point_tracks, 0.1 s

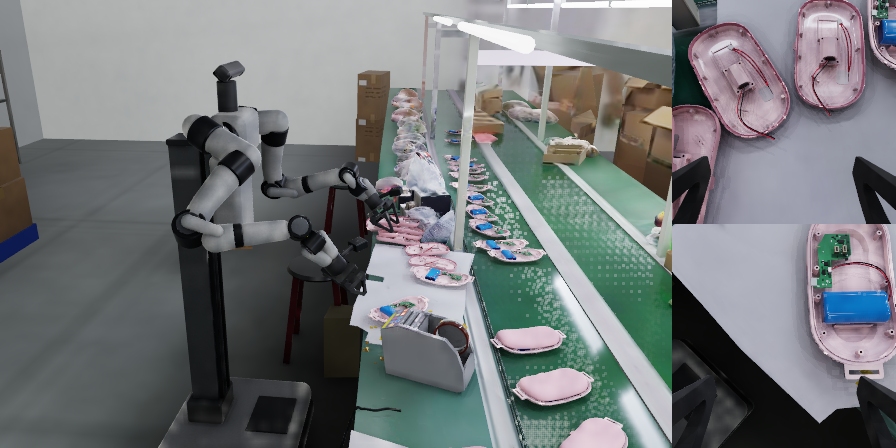R 50 177 1687, 51 63 59, 57 28 -78, 89. L 205 4 2108, 64 77 6, -32 33 -89, 89. Base. Camera 842, 0 -94 -34
0: (332.2, 261.3, 1.616)
1: (342.7, 279.3, 1.730)
2: (365.2, 293.0, 1.645)
10: (372.2, 199.2, 2.101)
11: (389.9, 230.4, 2.059)
12: (397.0, 220.3, 2.156)
base: (0.000, 0.000, 0.000)

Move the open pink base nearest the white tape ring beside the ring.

0: (332.2, 261.3, 1.616)
1: (342.7, 279.3, 1.730)
2: (365.2, 293.1, 1.645)
base: (0.010, 0.000, 0.000)
